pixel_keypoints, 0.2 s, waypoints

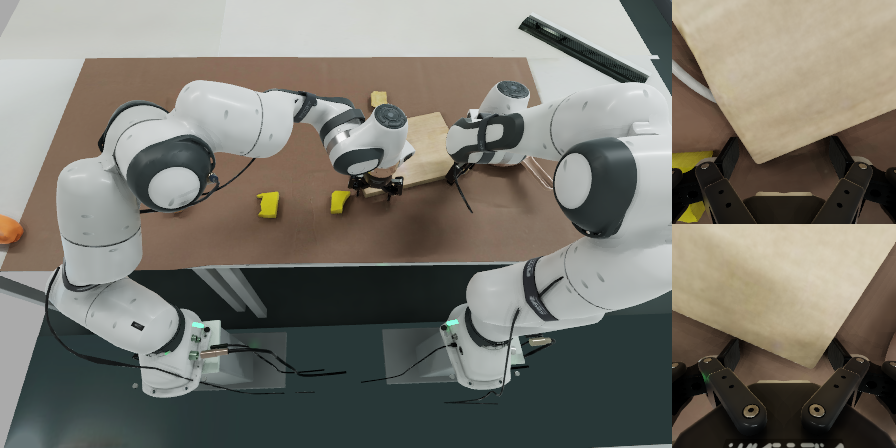R 374 -147 1099, -5 43 90, 75 -58 32, 88. L 109 -81 1058, -1 41 91, 99 15 -6, 87. Camera 920, 2 -43 -90

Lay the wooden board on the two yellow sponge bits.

R635393498609442499630416496 L546424504561462502522454504
